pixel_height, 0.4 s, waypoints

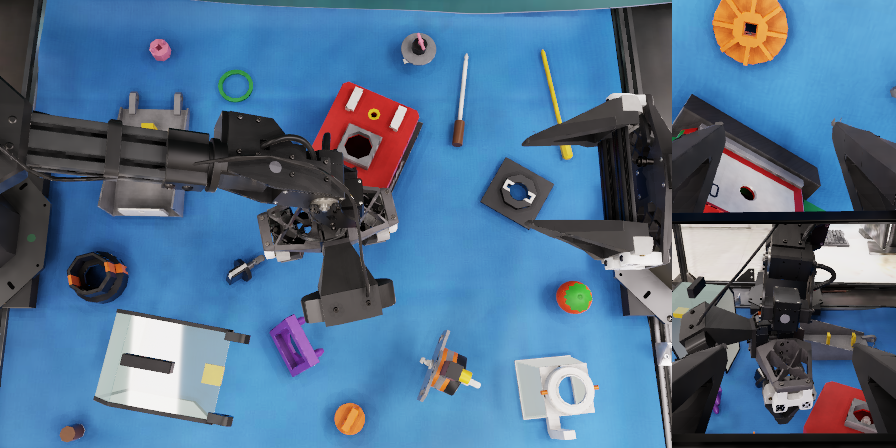R 185 498 152, -100 1 2, 2 -3 100, 68. L -1 714 143, 0 100 -5, -98 -1 -22, 57. Camera 790, 1 97 22, 100 -1 0

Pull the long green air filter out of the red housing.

R539182292500500500500 L266185114489444490473
